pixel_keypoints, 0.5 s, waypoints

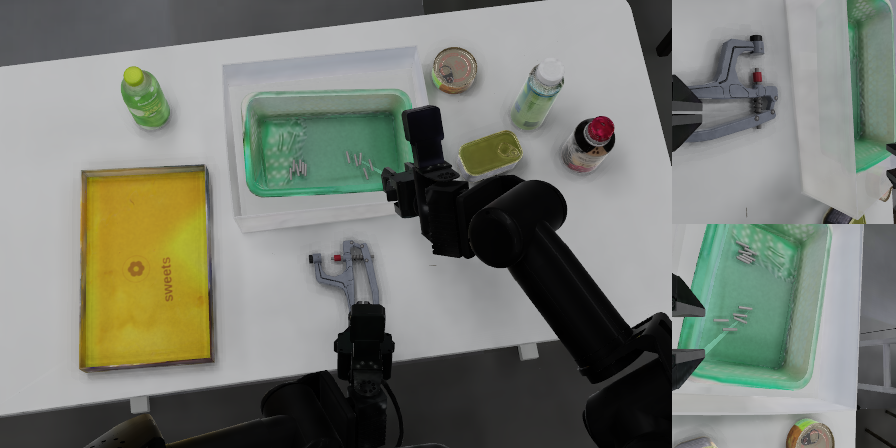R 98 -75 1305, -25 -28 93, 95 -24 18, 26. L 42 139 1341, 1 -56 83, 100 1 0, 3. Camera 1368, 0 -27 -96

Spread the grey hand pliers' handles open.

R620485493579464496610456496 L530711502533632502522632502
